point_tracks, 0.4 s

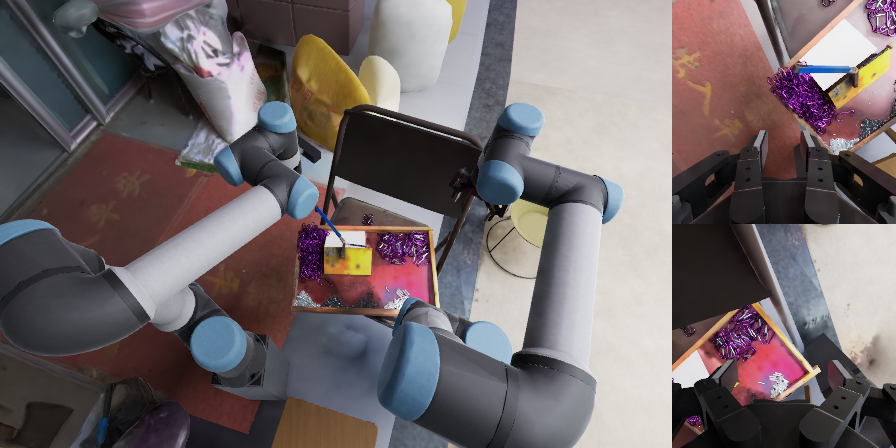R 346 -42 893, 0 53 85, 74 57 -36, 85. L -122 -74 971, 1 52 85, 72 59 -36, 32. Camera 1062, -2 -52 -86
0: (488.8, 177.4, 0.791)
1: (453.9, 196.6, 0.912)
2: (490.0, 219.3, 0.874)
10: (286.6, 169.1, 0.868)
11: (298.6, 202.6, 0.962)
12: (285.9, 192.1, 0.980)

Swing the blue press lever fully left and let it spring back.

0: (488.8, 177.5, 0.791)
1: (453.8, 196.7, 0.912)
2: (490.0, 219.4, 0.874)
10: (300.3, 168.6, 0.884)
11: (308.9, 200.2, 0.980)
12: (299.9, 192.7, 0.993)
